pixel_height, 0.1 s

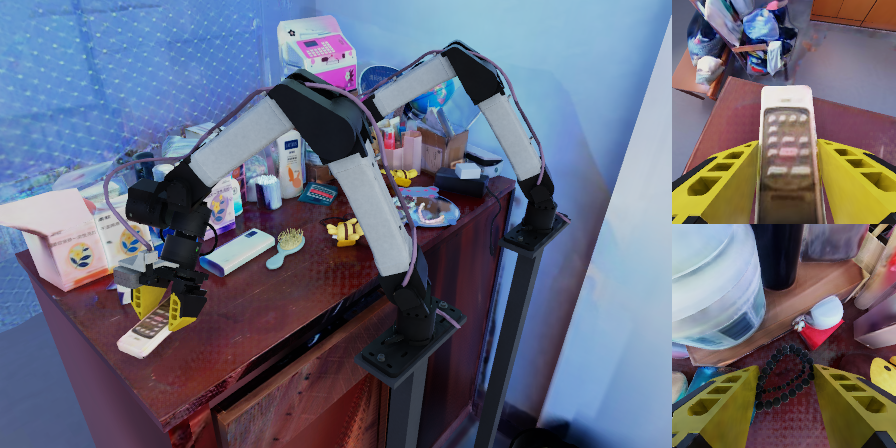R 32 514 1182, -8 74 67, 98 -5 17, 54. L -278 512 586, -26 77 -59, -90 3 43, 53. Camera 564, 0 50 87, 100 0 0

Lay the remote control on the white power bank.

R347164065503501503489 L157311069498500504489
